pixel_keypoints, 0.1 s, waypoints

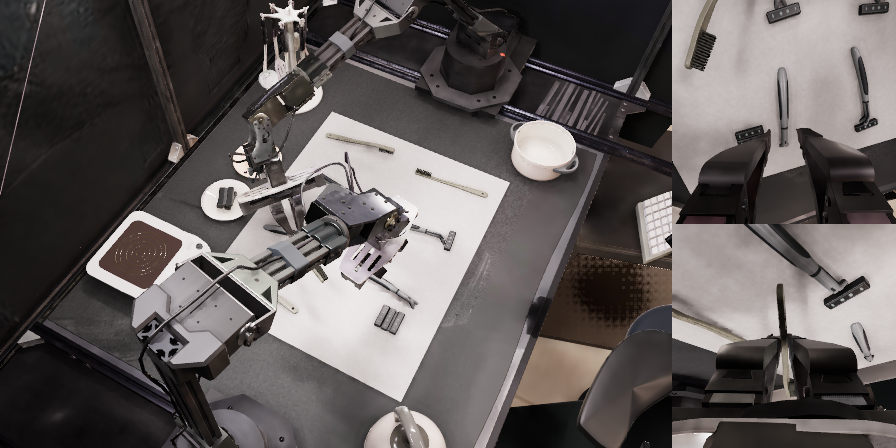R -66 28 1105, 27 88 38, 92 -35 18, 3. L 73 66 1030, 9 39 91, 62 -74 26, 22. Camera 989, 0 -56 -83

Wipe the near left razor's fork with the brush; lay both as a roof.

R439431505454527505463521504 L553524537560557531544589527
